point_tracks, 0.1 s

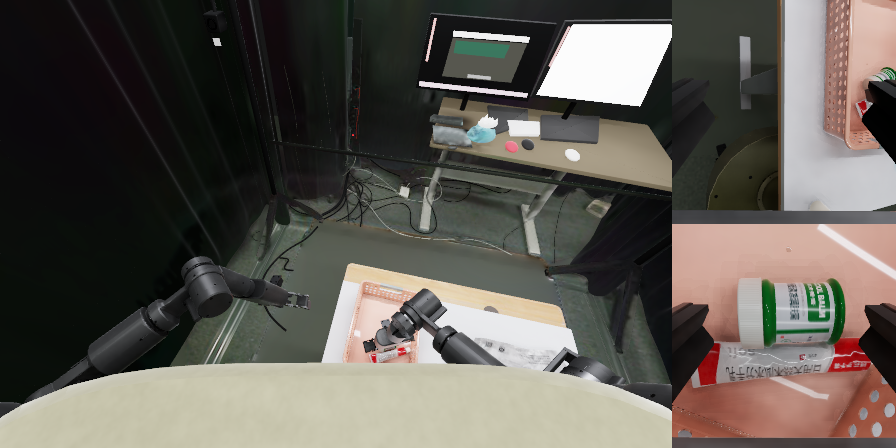R 161 381 926, 5 48 87, 97 -22 7, 76. L -114 227 819, 42 41 81, 90 -7 -43, 76. Base. Camera 988, -1 -66 -75
0: (391.1, 338.6, 0.821)
1: (372.2, 347.5, 0.923)
2: (401.0, 340.1, 0.929)
10: (269.7, 295.8, 0.722)
11: (310.2, 305.6, 0.798)
12: (281.5, 303.9, 0.840)
base: (0.000, 0.000, 0.000)

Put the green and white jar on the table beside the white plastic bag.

0: (390.3, 338.8, 0.830)
1: (371.5, 347.5, 0.931)
2: (400.4, 340.2, 0.938)
10: (269.7, 295.9, 0.722)
11: (310.4, 305.6, 0.798)
12: (281.3, 303.9, 0.840)
